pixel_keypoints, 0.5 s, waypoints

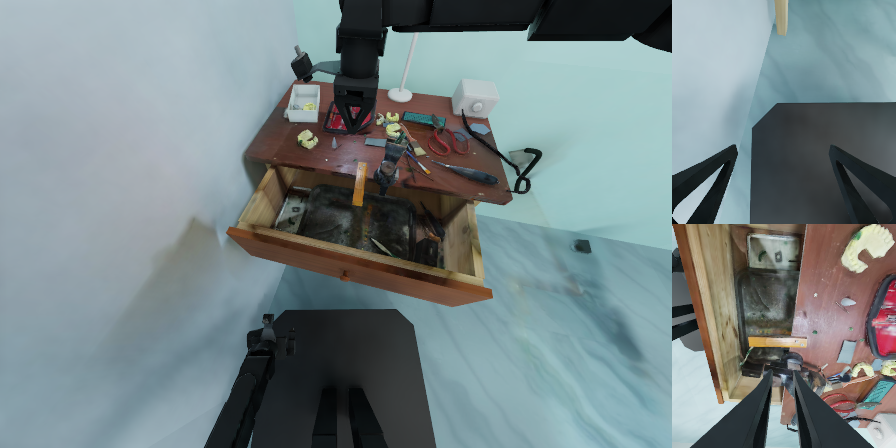R 34 -198 374, -1 50 86, 15 -85 50, 22. L -201 370 647, -1 -1 100, 100 0 1, 99. Base. Camera 382, 0 -50 -87

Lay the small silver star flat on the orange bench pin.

R524233500516361504518344496 L429697500459660500425660500 B526501507
